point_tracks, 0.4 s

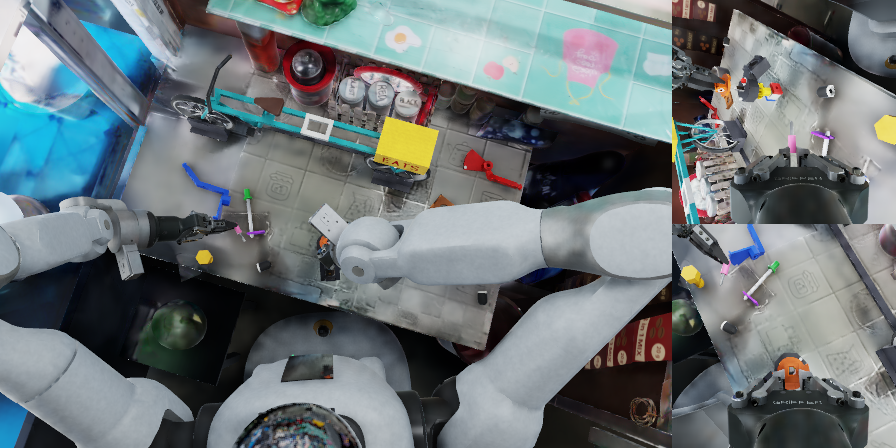R -13 38 1045, -20 -1 98, 67 -73 13, 18. L -217 5 1080, 73 -3 68, -63 35 69, 9. Camera 1182, 0 -18 -98
0: (342.3, 246.0, 0.927)
1: (323.3, 249.6, 1.042)
2: (335.9, 235.9, 1.047)
10: (178.2, 228.4, 0.999)
11: (228.9, 229.0, 1.090)
12: (235.7, 224.2, 1.070)

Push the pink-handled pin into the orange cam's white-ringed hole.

0: (342.4, 246.0, 0.927)
1: (325.6, 247.1, 1.043)
2: (333.7, 238.3, 1.046)
10: (201.8, 239.9, 1.002)
11: (255.6, 230.8, 1.078)
12: (258.9, 226.9, 1.062)
